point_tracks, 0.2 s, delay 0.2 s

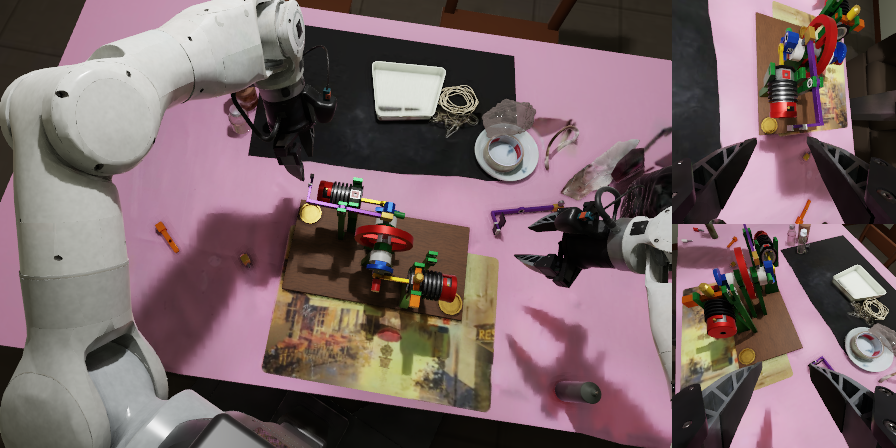R 338 35 785, -48 2 88, 48 -83 28, 56. L -61 -113 836, 17 66 73, -21 75 -63, 61. Camera 960, 0 -33 -95
0: (600.3, 245.7, 0.680)
1: (523.7, 263.1, 0.775)
2: (539.6, 225.9, 0.796)
10: (286.4, 107.1, 0.748)
11: (297.1, 177.6, 0.810)
12: (308.2, 148.1, 0.861)

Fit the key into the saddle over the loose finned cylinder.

0: (600.3, 245.6, 0.680)
1: (523.8, 262.8, 0.775)
2: (539.5, 226.0, 0.796)
10: (237.9, 120.8, 0.812)
11: (236.2, 175.7, 0.899)
12: (251.4, 144.9, 0.936)
